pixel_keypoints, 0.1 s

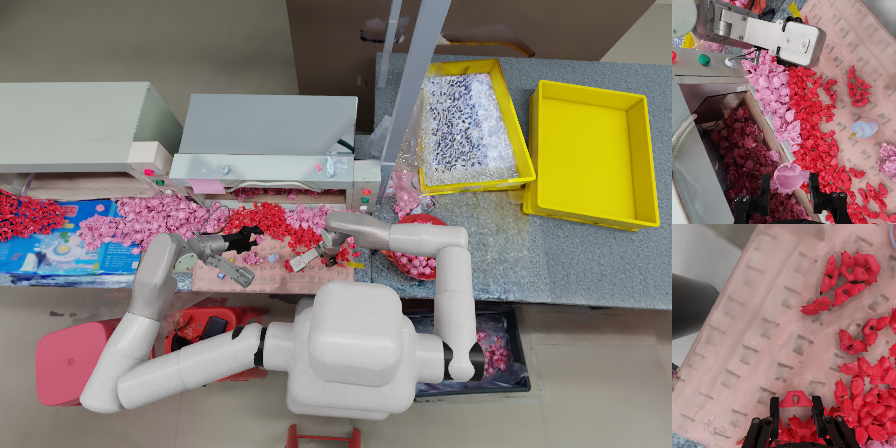R -37 128 1267, -17 41 90, -52 -81 27, 31. L -244 42 1070, 56 -10 82, -46 78 42, 37. Camera 1277, 1 -32 -95

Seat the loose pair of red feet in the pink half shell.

R495536495491559497486546494 L388529500418527496423514504
